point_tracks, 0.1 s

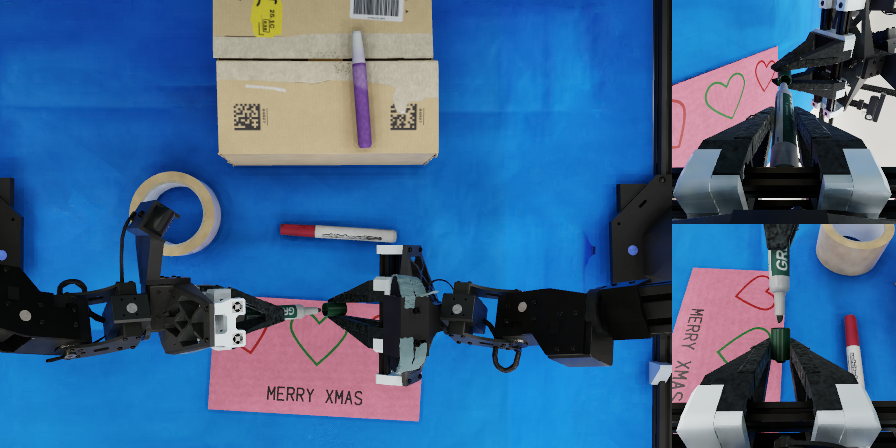R 2 99 765, -87 1 49, 1 -100 3, 13. L -72 96 720, 86 0 51, 51 -2 -86, 15. Camera 851, 2 -3 -100
0: (435.4, 315.2, 0.706)
1: (337.8, 323.5, 0.765)
2: (338.0, 294.8, 0.766)
10: (160.6, 320.1, 0.658)
11: (276.8, 313.2, 0.705)
12: (263.0, 310.1, 0.735)

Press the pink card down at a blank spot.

0: (435.3, 315.5, 0.706)
1: (337.8, 318.0, 0.765)
2: (337.9, 300.7, 0.766)
10: (168.2, 319.2, 0.662)
11: (280.3, 311.7, 0.714)
12: (272.4, 310.0, 0.732)
